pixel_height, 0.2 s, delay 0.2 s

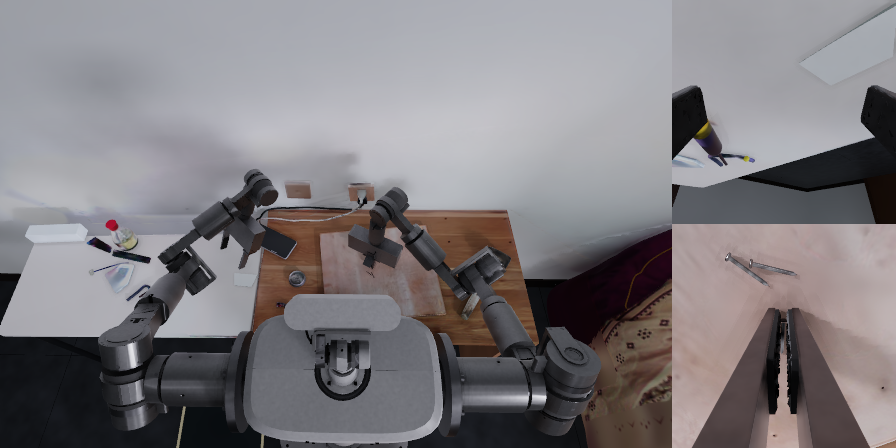R 101 1224 570, 0 100 1, -88 0 48, 3. L -364 1173 582, -36 87 -35, 70 0 -72, 93. Camera 1251, -2 86 51, 100 2 0

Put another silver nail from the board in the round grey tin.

R373263039500500499497 L232255077500500500501
